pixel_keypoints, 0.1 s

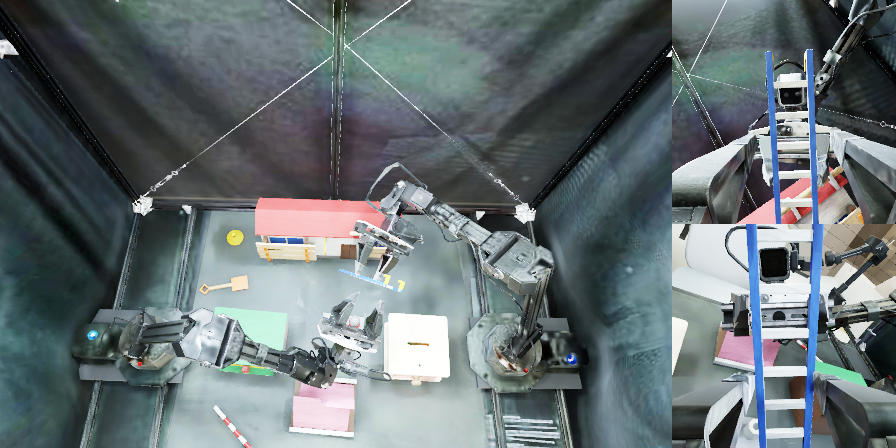R 74 119 1040, -40 91 -13, -83 -42 -38, 41. L 73 169 988, 49 -83 -27, 84 36 41, 57. Camera 1238, 2 -43 -90

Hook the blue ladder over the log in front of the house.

R551506496541582495522568497 L506674500547622501517604499
